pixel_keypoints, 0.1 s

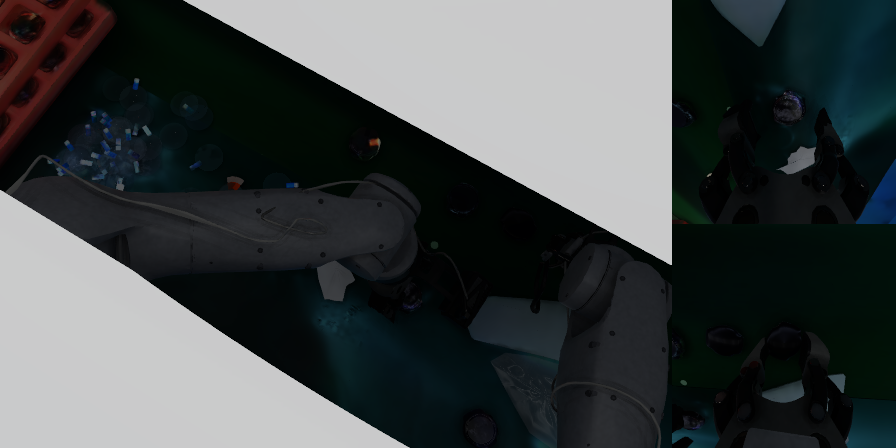R 352 37 931, 19 -17 97, 89 44 -10, 44. L 101 96 913, 26 38 89, -56 81 -18, 78. Camera 933, 0 -23 -97

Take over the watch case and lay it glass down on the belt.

R753567503711521504763557502 L556565508560630511582581503
